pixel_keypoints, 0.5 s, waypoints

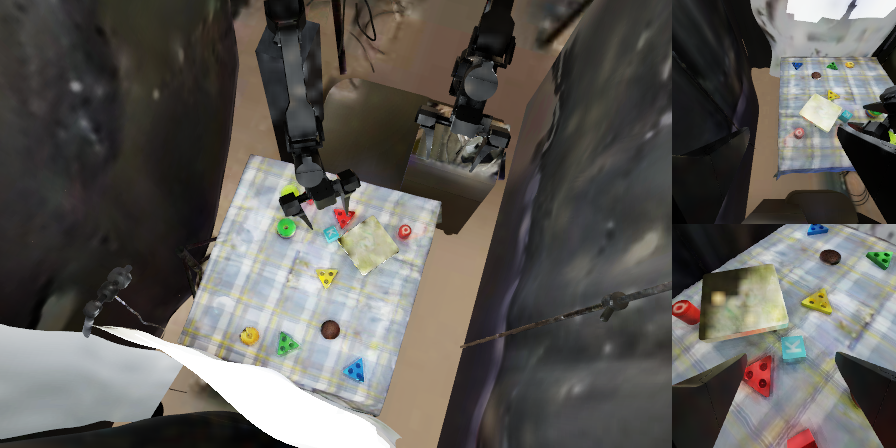R -19 -15 1322, 28 80 53, -92 38 -10, 86. L 233 -129 1137, -23 88 41, -95 -29 9, 86. Camera 1327, 0 -29 -96

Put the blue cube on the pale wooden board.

R476452528506505520485521523 L633320500
